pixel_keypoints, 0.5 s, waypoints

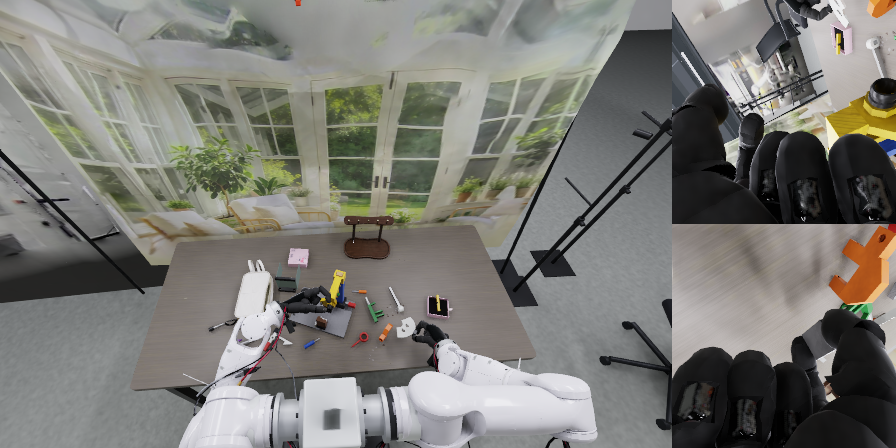R 309 431 1176, -77 19 61, -54 32 -78, 19, tips -15 -135 205, -4 -156 196, -10 -118 108, 4 -116 106, 15 -113 97. L -30 268 998, 92 16 -36, 39 -53 76, 22, tips -13 142 197, -3 159 184, -8 128 111, 4 125 96, 20 119 86. Camera 1268, -1 -65 -76

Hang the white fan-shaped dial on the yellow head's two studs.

R599665476565660444564661453m500500500r500500500l500500500 L483647544509646504504653512m500500500
